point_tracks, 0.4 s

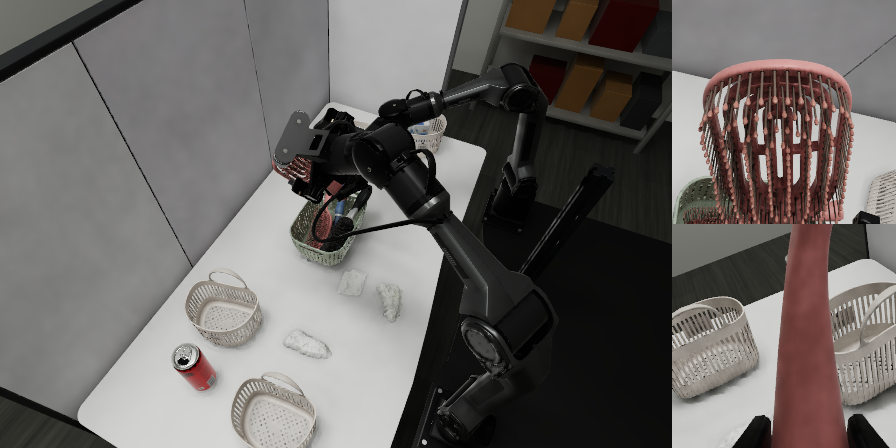R 0 -69 851, -65 73 -20, -68 -45 58, 25. L -48 -115 686, -51 -12 85, 40 -91 11, 99. Camera 897, 0 -61 -79
0: (372.0, 152.3, 0.875)
1: (343.3, 195.7, 0.838)
2: (329.0, 187.3, 0.864)
10: (345.1, 154.6, 0.584)
11: (322.0, 126.2, 0.693)
12: (293.9, 187.8, 0.679)

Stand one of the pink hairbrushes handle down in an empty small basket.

0: (372.2, 152.8, 0.874)
1: (339.6, 193.9, 0.844)
2: (333.2, 190.2, 0.856)
10: (339.6, 155.2, 0.591)
11: (318.5, 126.6, 0.700)
12: (290.4, 188.0, 0.687)
